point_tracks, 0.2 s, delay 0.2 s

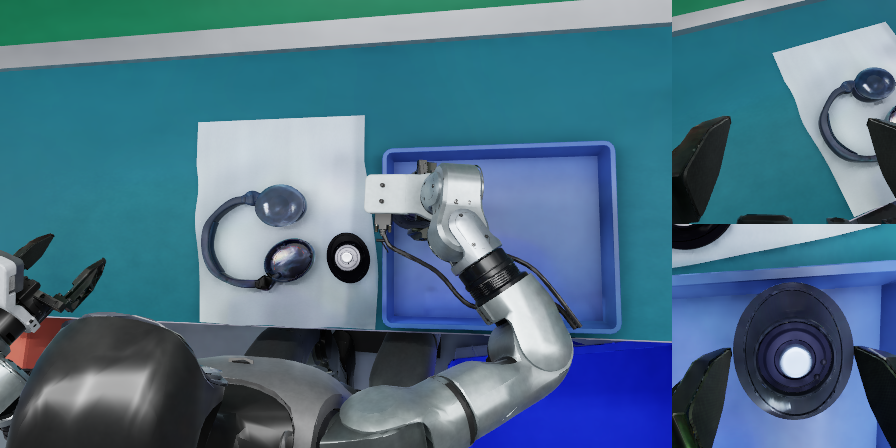R 116 -26 775, -12 8 99, 9 -99 9, 68. L -343 38 705, 44 -68 58, 90 37 -25, 82. Camera 850, -20 -9 -98
0: (443.3, 195.1, 0.656)
1: (414.6, 236.7, 0.771)
2: (419.1, 175.9, 0.779)
10: (-0.9, 326.3, 0.635)
11: (103.9, 268.3, 0.693)
12: (43.3, 238.8, 0.718)

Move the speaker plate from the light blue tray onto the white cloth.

0: (396.6, 189.6, 0.667)
1: (374.9, 224.2, 0.783)
2: (381.4, 175.4, 0.788)
10: (-1.0, 326.3, 0.635)
11: (103.9, 268.3, 0.693)
12: (43.2, 238.8, 0.718)
